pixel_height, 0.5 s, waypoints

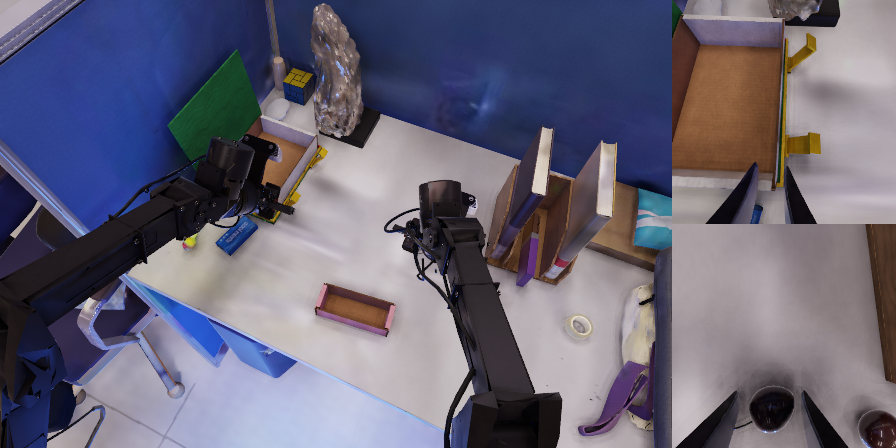R 193 728 386, 20 88 42, 91 0 -42, 46. L -129 659 466, 28 72 63, 91 0 -40, 21. Camera 747, 0 86 51, 100 0 0

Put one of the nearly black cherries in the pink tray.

R437248017500499500494 L267192088500500500501
